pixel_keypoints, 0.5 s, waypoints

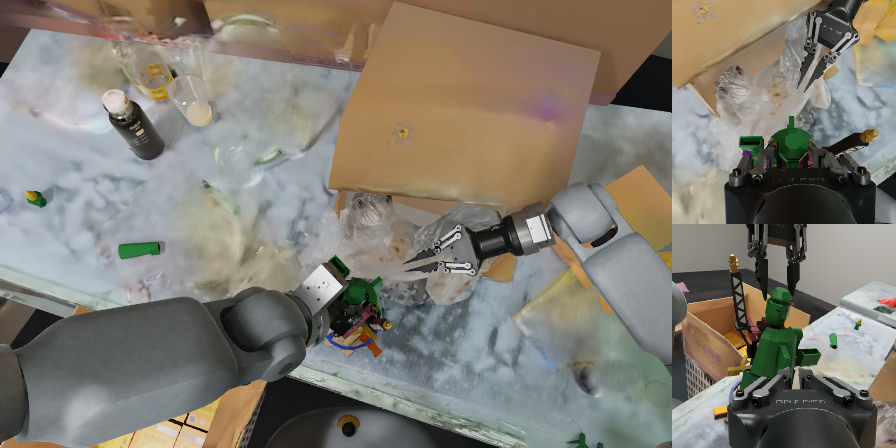R 129 75 931, -90 30 31, -28 -95 12, 11. L 23 119 863, 36 -2 93, 67 70 -25, 44. Camera 1158, 0 -34 -94

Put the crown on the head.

R656555494596607505586568505 L477630432528634431505591436
